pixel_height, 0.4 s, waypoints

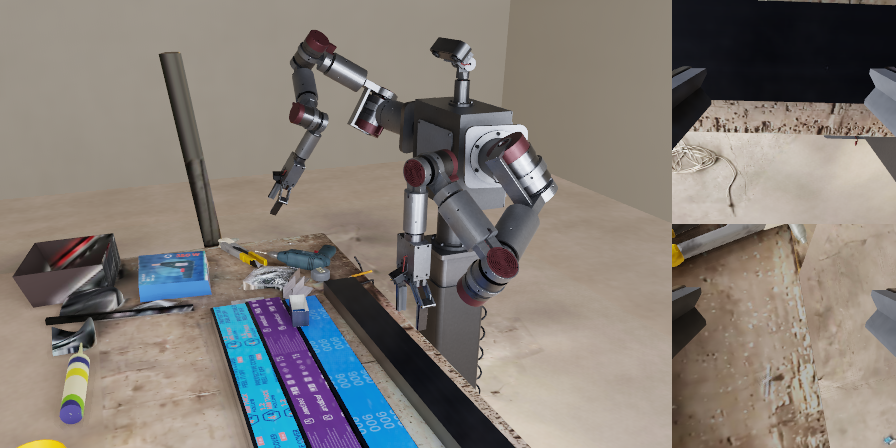R -217 718 2135, -49 86 17, -14 -27 95, 82. L 169 724 1347, 0 100 1, -37 -1 93, 82. Camera 865, 0 34 94, 100 0 0

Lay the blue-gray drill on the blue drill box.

R278230106491506524500 L411321141500500500500
